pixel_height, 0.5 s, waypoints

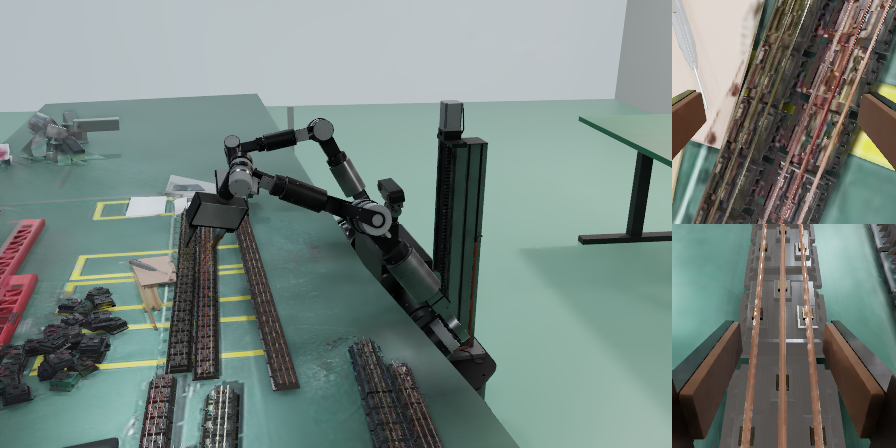R -313 796 2295, 17 61 -78, -98 0 -21, 39. L -369 744 1886, -45 85 27, 82 28 49, 73. Base. Camera 835, 0 34 94, 100 0 0

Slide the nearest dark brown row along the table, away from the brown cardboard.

R246232040500500500461 L255251075465527459501 B500500500
